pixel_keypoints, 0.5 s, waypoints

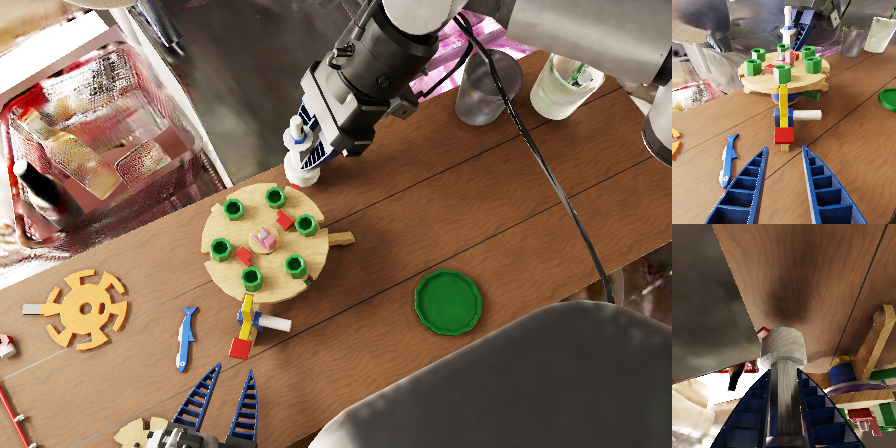R -47 -88 742, -48 49 73, 37 86 -33, 24. L -117 177 653, 20 -77 61, 98 20 -8, 33. Camera 878, 0 -36 -93

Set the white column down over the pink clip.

R554246307493360323501381332 L360880500422741500373724500
